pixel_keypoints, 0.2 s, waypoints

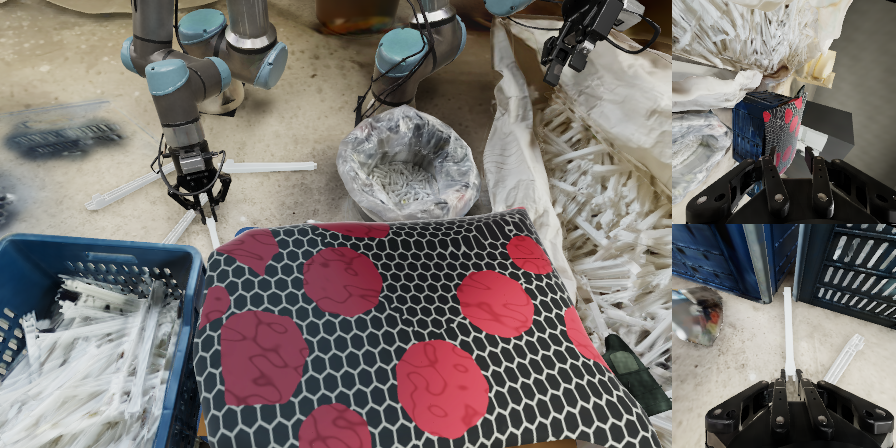R -278 -17 956, 10 85 51, -94 25 -22, 18. L 354 -238 678, -40 90 -18, 22 -10 -97, 49. Camera 842, 6 -54 -84

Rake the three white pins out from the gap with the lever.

R364407493381482491372484495 L748180500742259504712285497
